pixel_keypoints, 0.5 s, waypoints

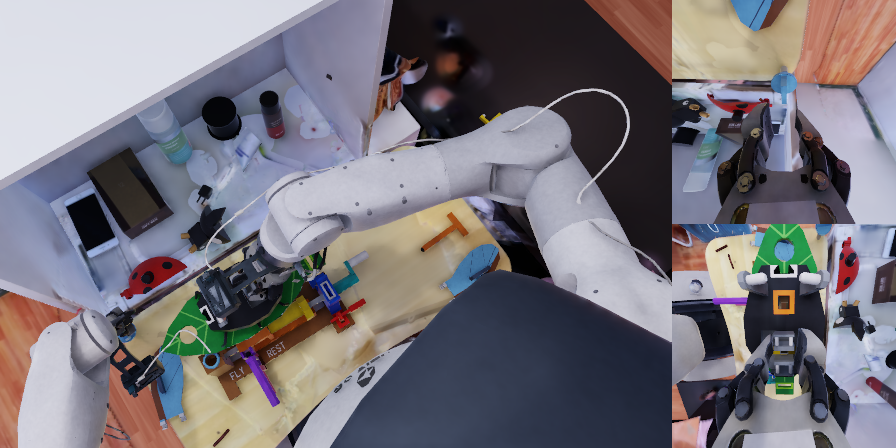R -147 109 946, -43 51 75, -53 -81 25, 29. L -422 199 1054, -16 8 98, -79 59 -18, 30. Camera 1150, 0 -30 -95

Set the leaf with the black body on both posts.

R457579493433633497428618490 L264667500268669499292643500
